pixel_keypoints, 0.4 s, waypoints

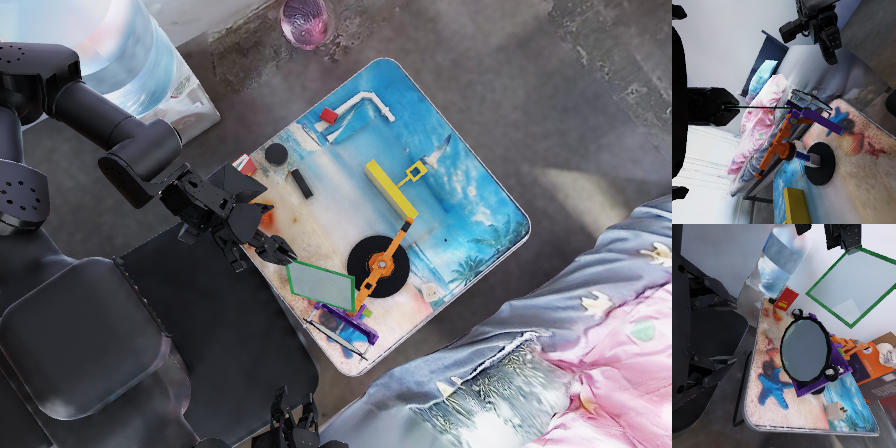R -85 349 1315, -6 -80 60, 72 38 58, 59. L -89 61 1157, 76 53 37, 33 -81 49, 3. Camera 1497, 0 -12 -99

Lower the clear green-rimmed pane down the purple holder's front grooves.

R460842500443747498474760501 L418556466471598478467610485
